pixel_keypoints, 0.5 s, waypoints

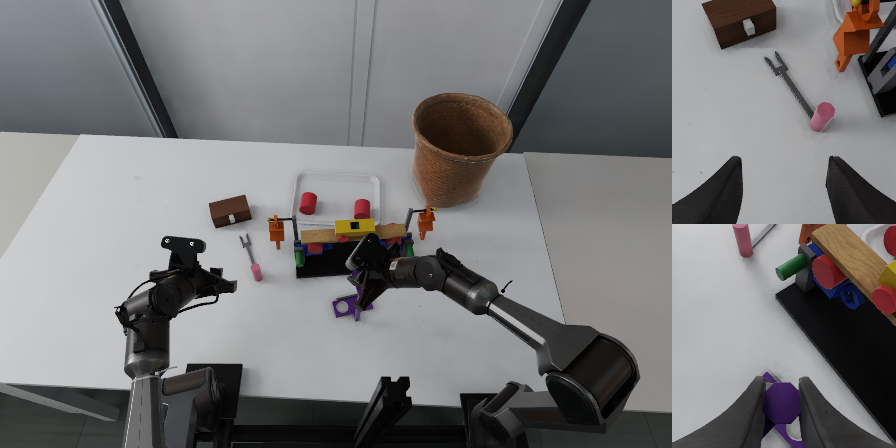R 45 111 852, -57 15 81, 51 -71 49, 20. L -266 100 823, 9 -13 99, 99 13 -7, 49. Camera 937, 2 -56 -83

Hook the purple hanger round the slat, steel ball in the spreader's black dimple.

R561540469520547483526538471 L347596500391575500357568500
